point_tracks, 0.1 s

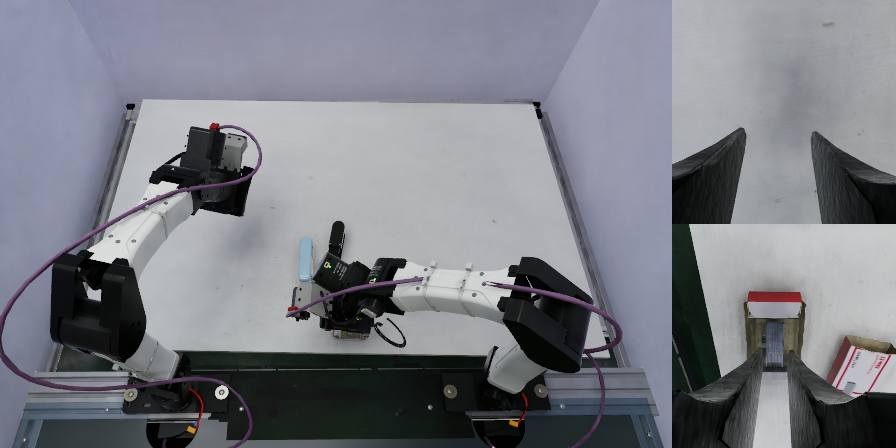R 30 206 936, -34 45 83, 6 -87 50, 19. L -224 -43 983, 13 -6 99, 97 20 -12, 47. Camera 946, 0 -51 -86
0: (375.0, 307.4, 0.837)
1: (350.4, 334.4, 0.927)
2: (351.2, 315.7, 0.946)
10: (209.1, 205.2, 0.864)
11: (246.6, 207.2, 0.979)
12: (217.2, 201.2, 0.987)

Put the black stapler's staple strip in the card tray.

0: (374.2, 307.5, 0.837)
1: (349.4, 335.4, 0.925)
2: (350.2, 316.6, 0.945)
10: (209.2, 205.3, 0.864)
11: (246.8, 207.2, 0.979)
12: (217.0, 201.2, 0.987)
